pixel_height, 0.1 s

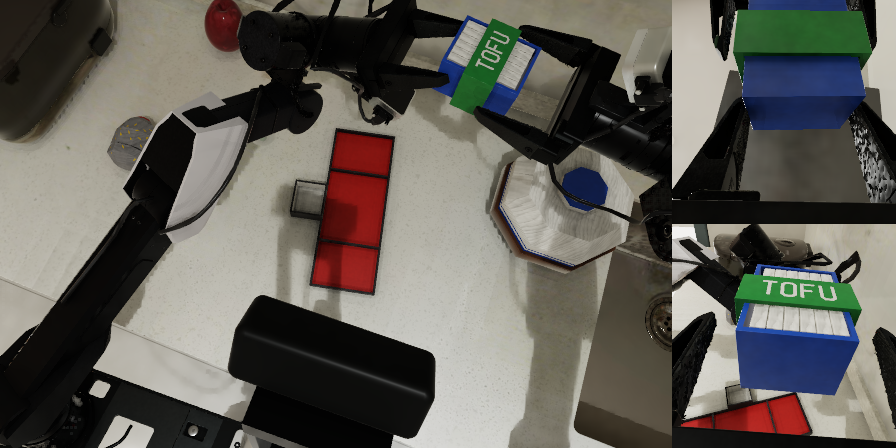R 168 401 264, -88 0 48, 48 1 88, 96. L 116 403 291, 81 -43 -40, 45 3 89, 58. Camera 781, 1 96 28, 100 -1 0

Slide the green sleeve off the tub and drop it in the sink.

R491071379500500500499 L451053378500500500486
